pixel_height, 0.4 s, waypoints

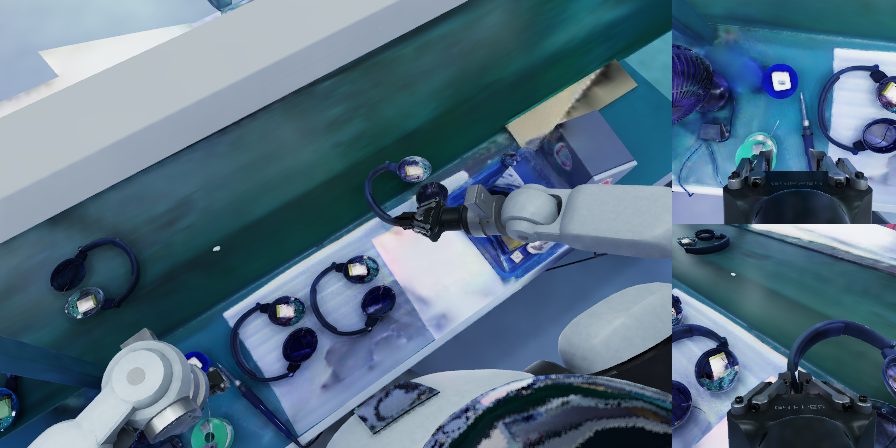R 129 939 400, -74 63 23, 29 0 96, 9. L -216 858 31, -1 100 0, 77 0 64, 44. Camera 1008, 0 92 39, 100 0 0

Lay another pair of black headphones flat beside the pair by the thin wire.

R411267056499494499491 L212397150500500500501
